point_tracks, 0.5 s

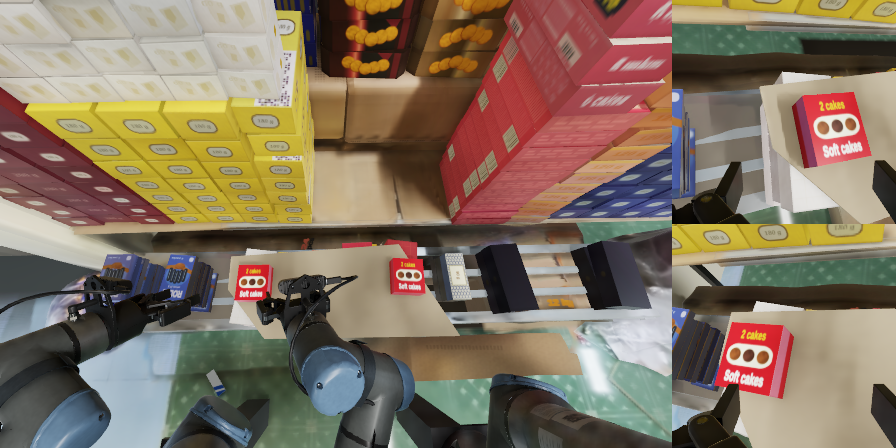R -115 161 622, -37 -15 91, 93 -7 37, 87. L -356 167 617, 35 -13 93, 94 3 -35, 88. Camera 1294, 2 -38 -93
0: (300.1, 316.3, 0.512)
1: (264.3, 296.0, 0.602)
2: (309.3, 288.5, 0.641)
10: (129.5, 318.6, 0.506)
11: (202.0, 298.0, 0.599)
12: (168.4, 292.2, 0.636)

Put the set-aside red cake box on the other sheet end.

done
